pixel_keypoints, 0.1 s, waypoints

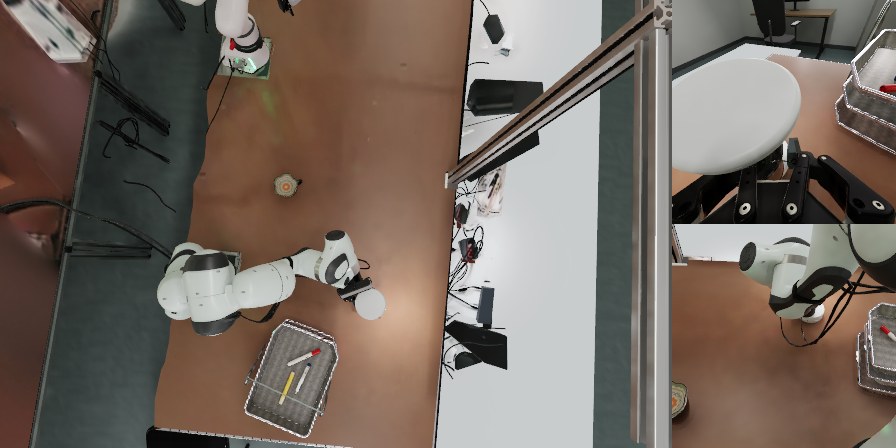R 94 310 1373, 27 79 55, -94 34 -3, 20. Camera 1531, 0 -10 -100

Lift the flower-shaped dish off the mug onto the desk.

R516584500527614500520617500
